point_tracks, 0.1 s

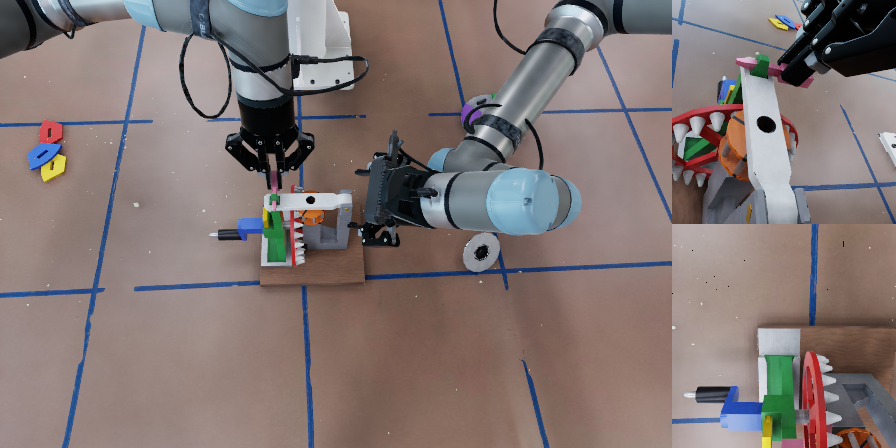R -99 -71 694, -3 65 76, 100 -1 5, 14. L 32 -41 732, -62 -6 78, 14 -99 4, 88. Camera 804, 4 -43 -90
0: (267.9, 117.7, 0.603)
1: (264.1, 179.9, 0.693)
2: (285.1, 179.7, 0.695)
10: (407.3, 200.8, 0.638)
11: (358.9, 168.7, 0.734)
12: (350.0, 230.9, 0.730)

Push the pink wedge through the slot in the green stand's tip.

0: (267.8, 120.0, 0.601)
1: (268.2, 182.0, 0.692)
2: (280.8, 181.9, 0.693)
